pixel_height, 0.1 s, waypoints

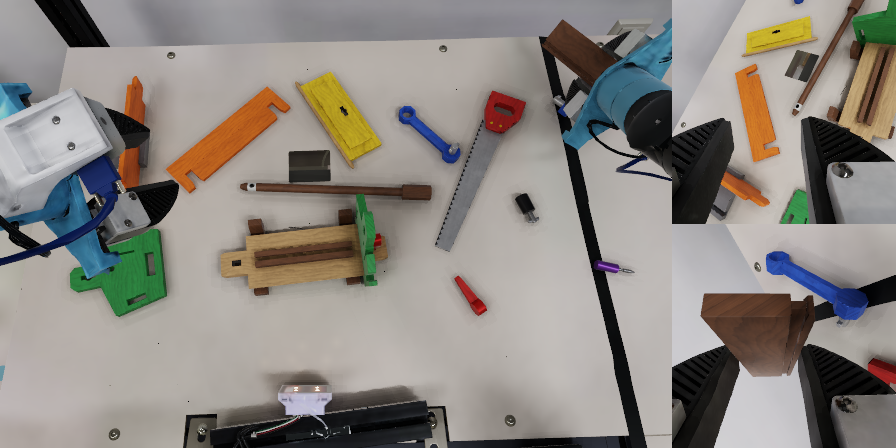R 351 520 411, 17 59 79, -47 75 -46, 42. L -180 410 210, 46 71 53, 47 31 -83, 46. Camera 619, 0 94 34, 100 0 0

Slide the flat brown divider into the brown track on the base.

R594046130509488485483 L149156212501499499501
